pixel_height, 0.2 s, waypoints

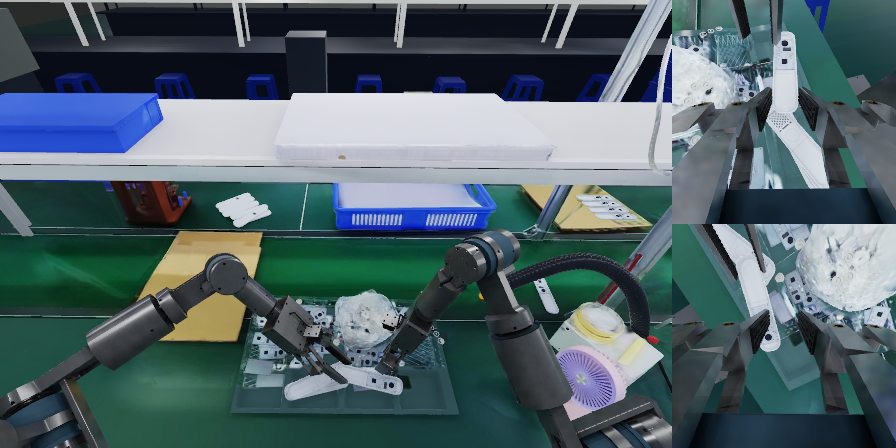R 110 680 362, -21 97 11, 50 1 87, 38. L 17 706 352, 65 75 -17, -25 0 -97, 35. Base. Camera 797, 0 63 78, 100 0 0

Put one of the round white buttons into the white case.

R381349112498525500501 L343370092500500500480 B500500500
